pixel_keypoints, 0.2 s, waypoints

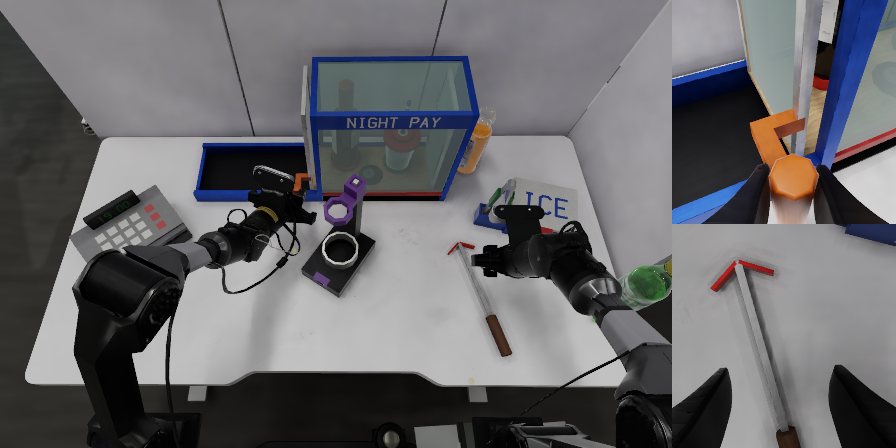R 307 71 791, 1 14 99, 100 2 -1, 52. L -84 -67 905, 36 -45 82, 91 35 -21, 23. Camera 855, -1 -47 -88

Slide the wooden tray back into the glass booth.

R692551500645556500680557500 L448488501483457498468448498
